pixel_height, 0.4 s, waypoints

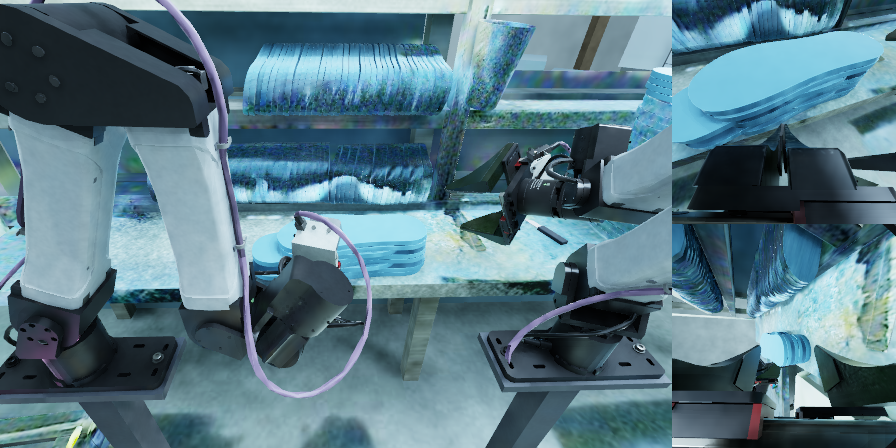R 224 300 507, -64 31 70, 47 88 4, 87. L -9 389 404, 29 19 94, 96 0 -30, 0. Camera 407, 1 56 83, 100 -1 0

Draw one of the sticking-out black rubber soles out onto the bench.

R462206106500500500500 L330282013499501500500
